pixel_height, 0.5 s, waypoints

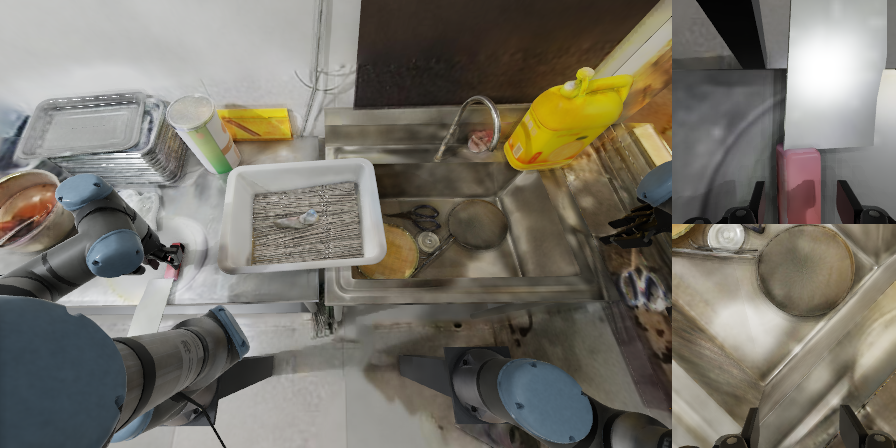R 690 626 265, -12 99 12, 70 0 71, 57. L -471 710 206, -5 99 -16, -100 -5 -1, 52. Camera 757, -1 91 42, 100 1 0

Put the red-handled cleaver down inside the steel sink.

R610232131500500500501 L172270016501500500499
